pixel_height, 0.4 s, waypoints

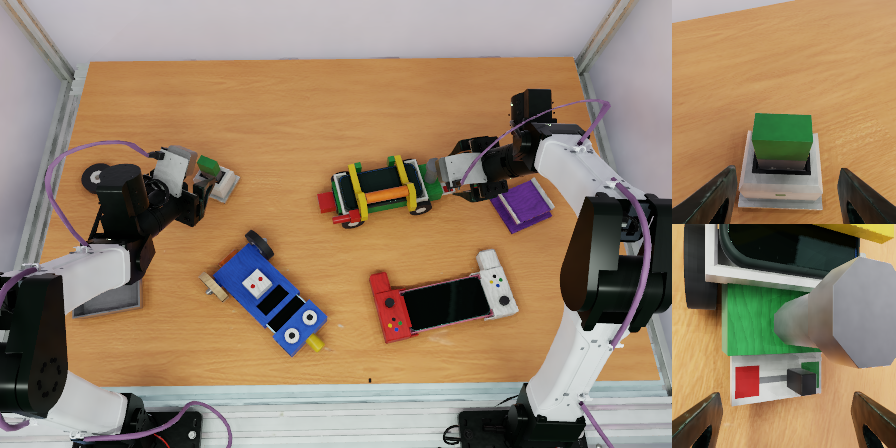R 234 805 453, -49 83 26, -20 -40 89, 66. L -245 772 426, 36 49 80, 91 -1 -40, 53. Camera 863, 1 92 40, 100 -1 0

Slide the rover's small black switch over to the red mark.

R449180037498501500485 L198178091500500500499
